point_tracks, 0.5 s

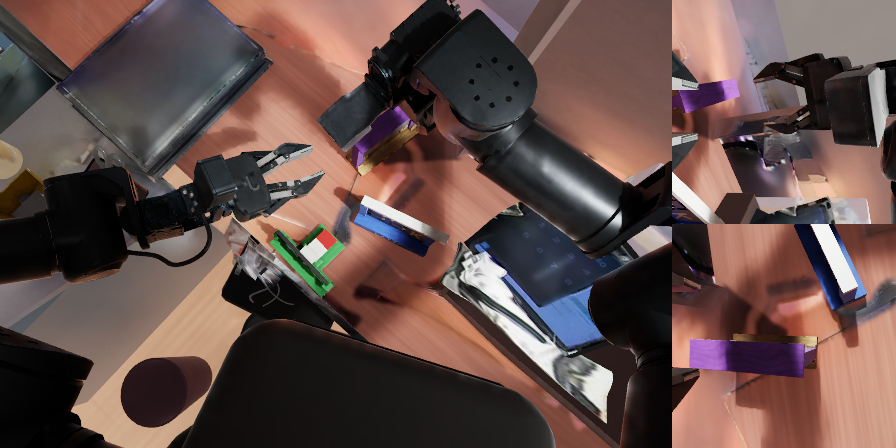R 111 -170 707, 14 9 99, -62 -77 16, 58. L -40 -84 689, 87 -37 33, 41 91 -4, 33. Camera 853, 0 -20 -98
0: (412.4, 76.5, 0.588)
1: (428.4, 128.1, 0.700)
2: (394.3, 89.7, 0.713)
10: (229.2, 194.7, 0.649)
11: (315.4, 182.2, 0.688)
12: (300.5, 148.8, 0.690)

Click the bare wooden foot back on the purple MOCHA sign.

done
